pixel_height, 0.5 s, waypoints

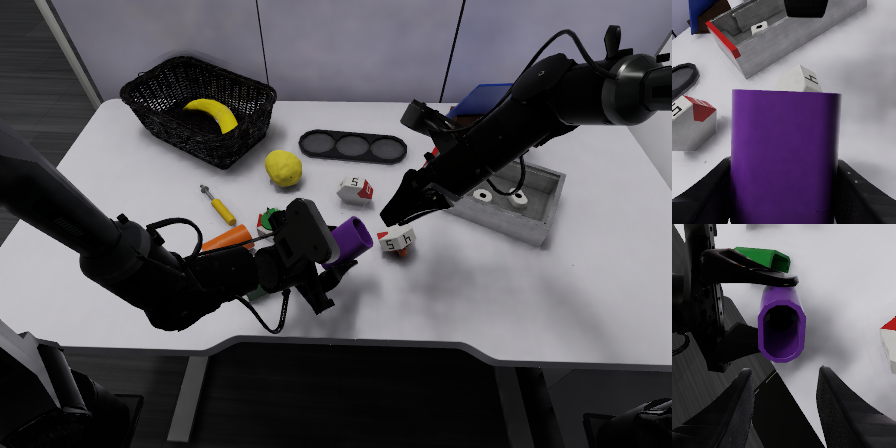R 76 390 334, -69 71 -13, 54 62 57, 35. L -1 458 328, 69 44 57, 47 33 -82, 50. Camera 536, -1 77 63, 100 1 0

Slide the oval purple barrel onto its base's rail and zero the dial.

R379222130499502502521 L338249077500500500459
